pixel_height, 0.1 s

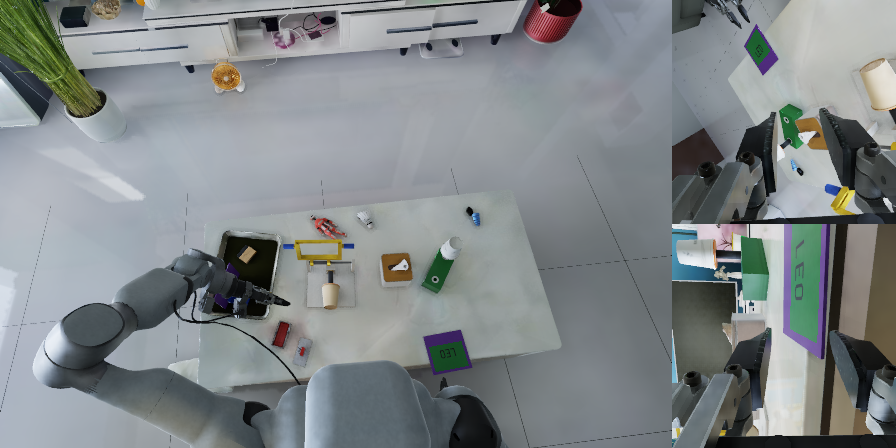R 375 1445 38, 5 23 97, 6 97 -23, 41. L -162 1115 253, 77 63 -10, -55 74 38, 27. Camera 1474, -1 91 42, 100 1 0

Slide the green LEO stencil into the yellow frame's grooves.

R444384027499502503494 L285302358500500500499
